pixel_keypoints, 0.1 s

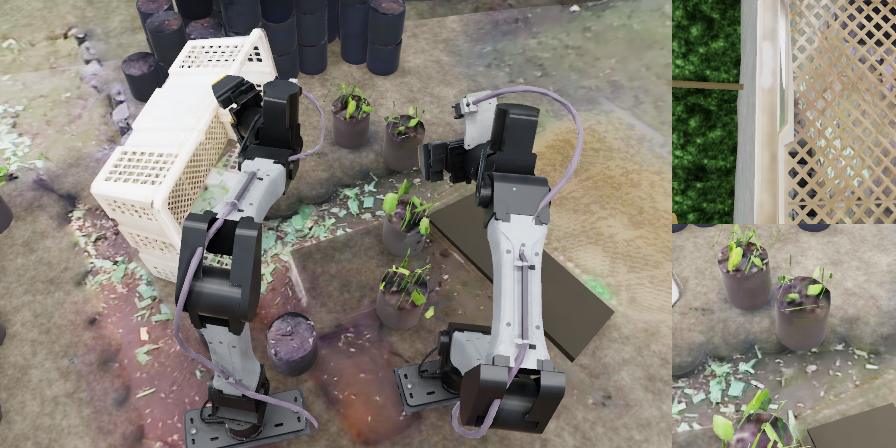R 201 -128 946, -18 -39 90, 97 -19 12, 94. L -195 -219 1057, -62 -51 60, 24 60 76, 71. Camera 1084, 0 -56 -83

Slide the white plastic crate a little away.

L419363509394349508376295513
